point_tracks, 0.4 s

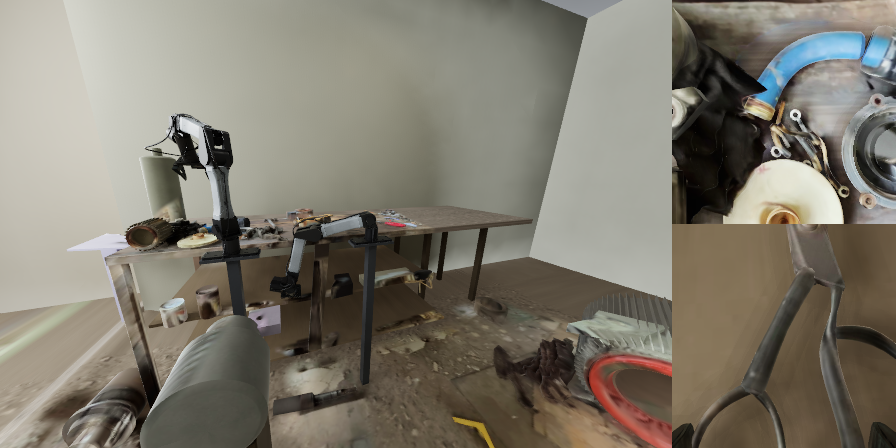R -264 406 1139, -18 45 88, 98 0 21, 63. L -665 -224 927, -15 74 66, 96 -6 28, 98. Camera 676, 0 -97 -23
0: (290.8, 289.9, 1.034)
1: (284.0, 293.4, 1.131)
2: (298.4, 292.3, 1.148)
10: (188.5, 152.9, 0.848)
11: (211.4, 177.5, 0.943)
12: (182.9, 177.3, 0.910)

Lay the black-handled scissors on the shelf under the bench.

0: (294.4, 292.0, 1.040)
1: (291.7, 295.3, 1.142)
2: (299.0, 294.4, 1.149)
10: (188.5, 152.9, 0.847)
11: (211.4, 177.5, 0.943)
12: (182.9, 177.2, 0.910)
